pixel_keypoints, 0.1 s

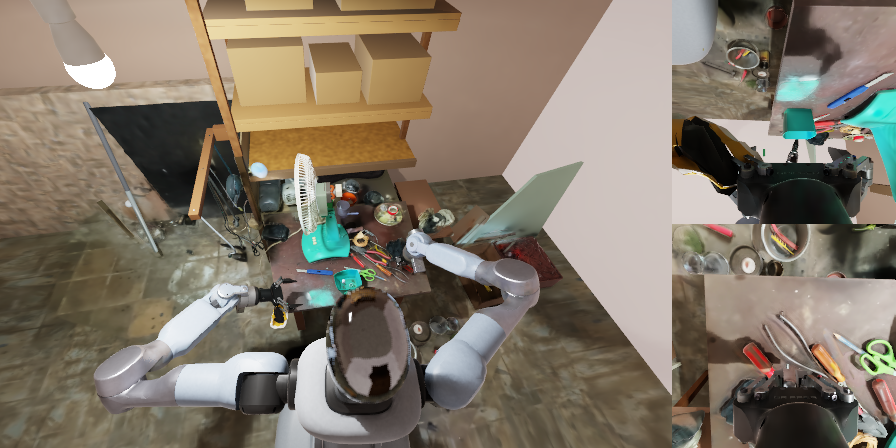R 302 199 1346, -6 40 91, -98 13 -13, 18. L -146 280 1147, 85 6 52, -30 -76 58, 103. Camera 1216, 2 -62 -78

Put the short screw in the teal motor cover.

R570551505566561504560563505 L436605500461581503468625497
